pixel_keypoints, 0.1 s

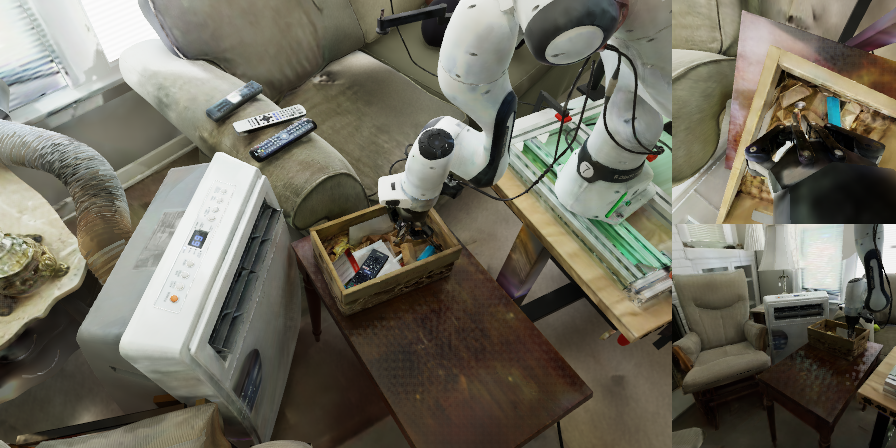R 168 27 1187, -7 53 85, 72 61 -32, 14. Camera 1023, 0 -60 -80

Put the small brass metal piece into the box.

R577477499566514496571521500
